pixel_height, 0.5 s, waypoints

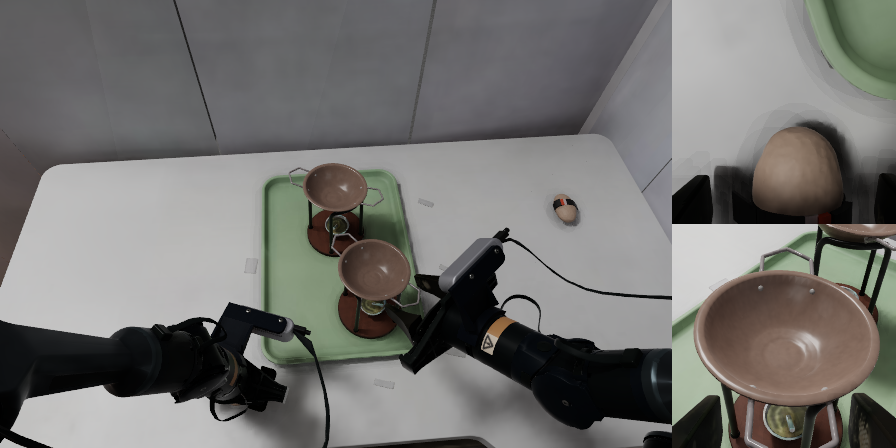R 96 552 259, -61 49 62, 72 0 70, 55. L -140 680 183, 4 99 16, 96 1 -28, 69. Camera 699, 0 83 56, 100 0 0

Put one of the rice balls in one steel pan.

R410297146498502499502 L241381019500500500461
